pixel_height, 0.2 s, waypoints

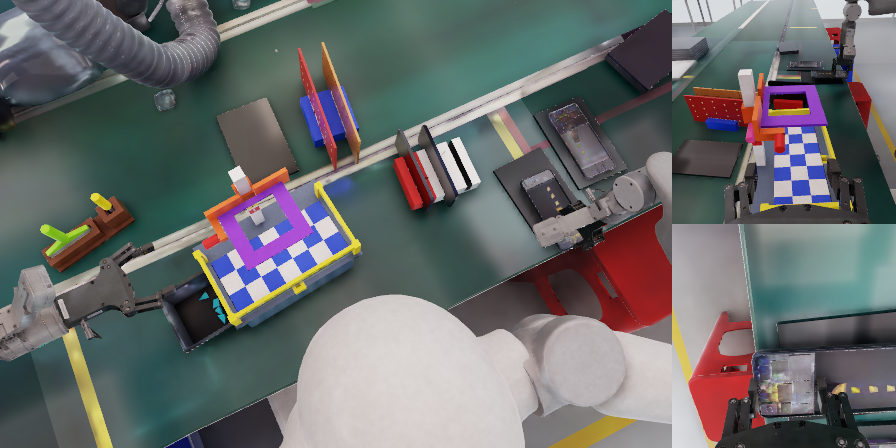R 479 1002 289, -3 100 -1, -42 -1 91, 51. L -270 752 155, 82 26 50, 52 -1 -85, 67. Camera 1037, 0 96 29, 100 0 0

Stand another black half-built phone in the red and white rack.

R575234035500501500459 L155271285500500500501
